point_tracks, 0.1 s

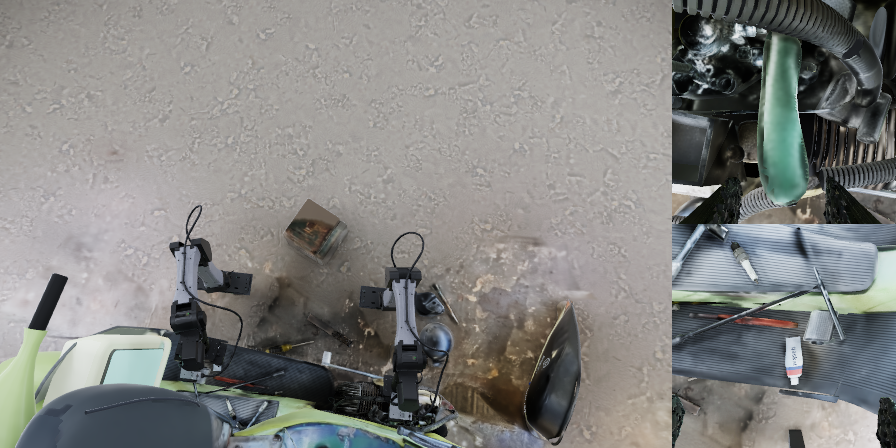R -398 413 1460, -6 66 75, -99 -11 1, 94. L 184 536 1474, -6 70 71, -99 -11 2, 42. Camera 1820, 0 -24 -97
0: (197.9, 341.9, 1.370)
1: (222.6, 363.1, 1.460)
2: (185.1, 358.9, 1.461)
10: (402.7, 381.6, 1.389)
11: (386.2, 399.1, 1.475)
12: (406.6, 401.6, 1.473)

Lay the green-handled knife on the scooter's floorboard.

10: (402.3, 382.7, 1.389)
11: (386.2, 400.9, 1.473)
12: (406.3, 403.1, 1.472)
